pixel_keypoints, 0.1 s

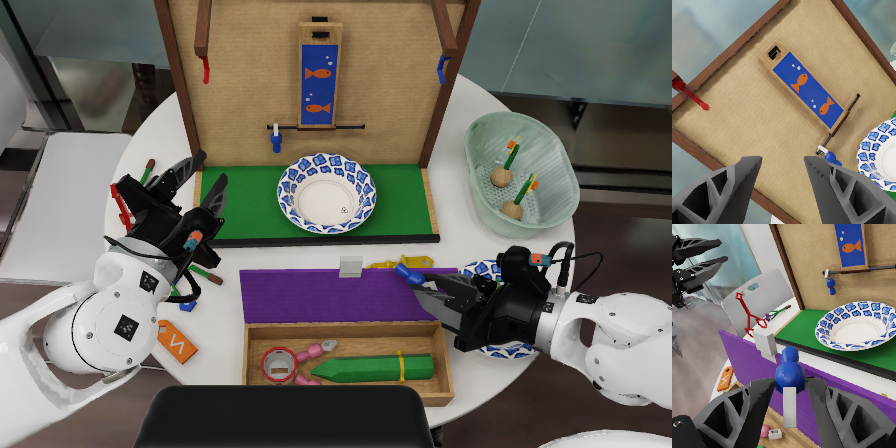R 114 78 721, -77 -31 55, 63 -37 68, 19. L -159 -69 704, 33 -74 59, 61 64 46, 27. Camera 847, 6 -53 -84

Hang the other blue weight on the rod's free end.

R659625493570572502579564485 L342525504400436502372395495
